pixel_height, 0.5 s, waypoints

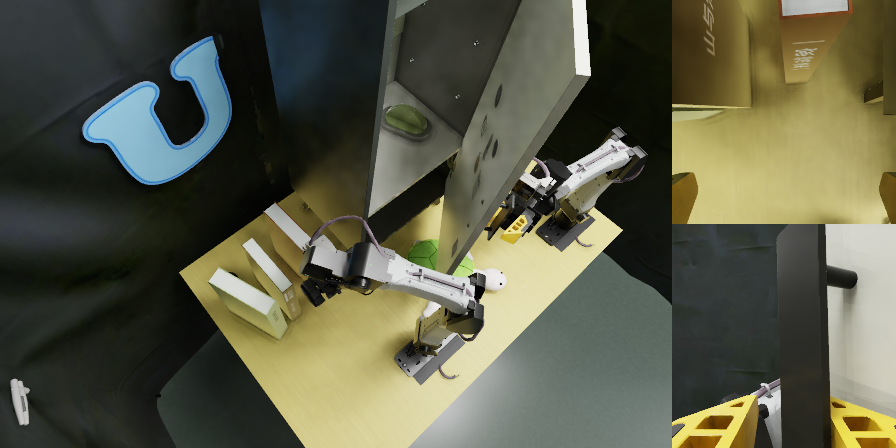R 311 758 377, -61 -45 -65, -73 1 68, 29. L -21 975 358, -27 91 32, 77 1 64, 94. Camera 1264, 0 89 45, 100 0 0

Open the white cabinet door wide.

R578216519498451502499 L396278247484540517464
